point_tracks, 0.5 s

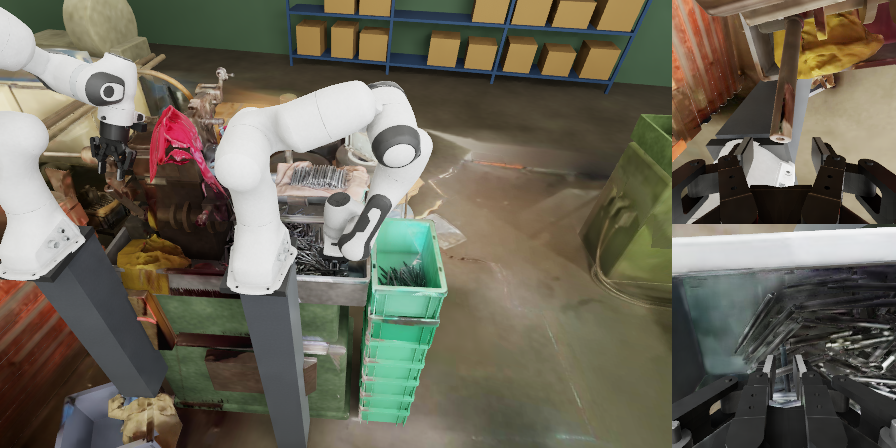R -5 146 1383, -4 67 74, -99 -12 5, 17. L -672 -156 1148, -30 88 38, 94 35 -6, 50. Camera 1117, 1 -76 -65
0: (336.0, 243.4, 1.294)
1: (339.6, 265.2, 1.382)
2: (329.5, 263.9, 1.384)
10: (114.6, 133.2, 1.102)
11: (122.1, 175.9, 1.145)
12: (100.9, 168.0, 1.150)

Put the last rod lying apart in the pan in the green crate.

0: (336.5, 246.2, 1.307)
1: (340.1, 267.4, 1.395)
2: (330.1, 266.2, 1.397)
